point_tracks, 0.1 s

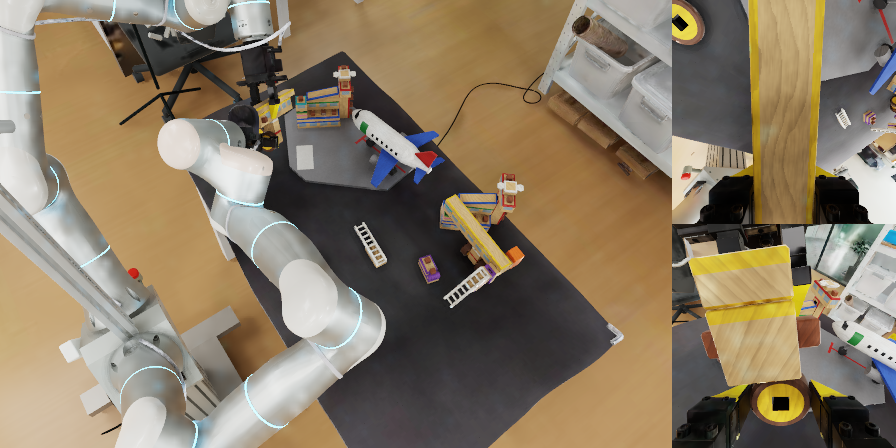R -179 -213 1369, 34 -17 92, 94 10 -33, 51. L -179 -282 1370, 13 95 27, 92 -2 -38, 31. Camera 1260, 0 -50 -87
0: (243.5, 143.1, 1.258)
1: (254.8, 141.3, 1.381)
2: (279.4, 142.5, 1.357)
10: (259.0, 67.2, 1.337)
11: (275.5, 114.2, 1.360)
12: (258.3, 116.1, 1.380)

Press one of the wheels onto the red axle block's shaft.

0: (244.4, 144.5, 1.258)
1: (262.4, 142.9, 1.374)
2: (273.3, 143.5, 1.364)
10: (259.0, 67.2, 1.337)
11: (270.2, 114.7, 1.366)
12: (263.5, 115.5, 1.374)
